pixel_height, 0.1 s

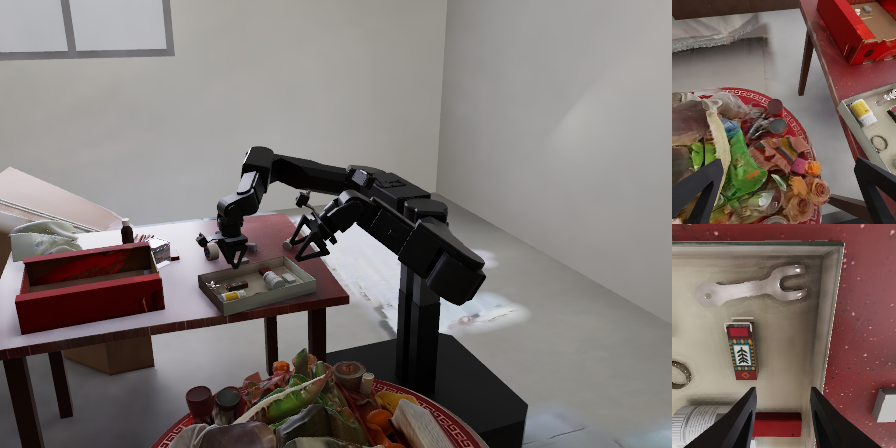R -310 719 1629, 0 100 -1, -52 1 85, 41. L -94 547 1322, -78 61 -15, -19 0 98, 99. Base. Camera 803, 0 34 94, 100 0 0

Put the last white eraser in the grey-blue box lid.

R234259085500498500502 L297249256500500500500
